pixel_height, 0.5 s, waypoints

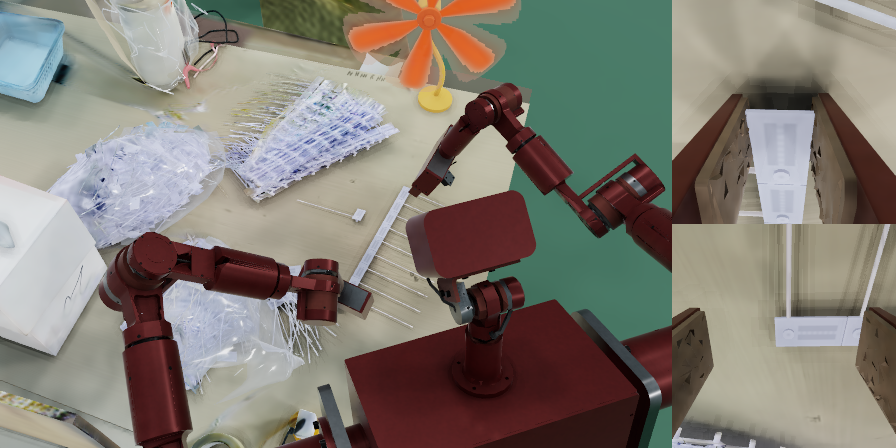R 193 1107 838, -27 95 15, -47 0 -88, 52. L 12 1145 552, 13 96 24, -89 0 46, 19. Camera 1161, 0 84 55, 100 0 0

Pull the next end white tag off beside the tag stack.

R420188038500499500465 L342302017500500500492
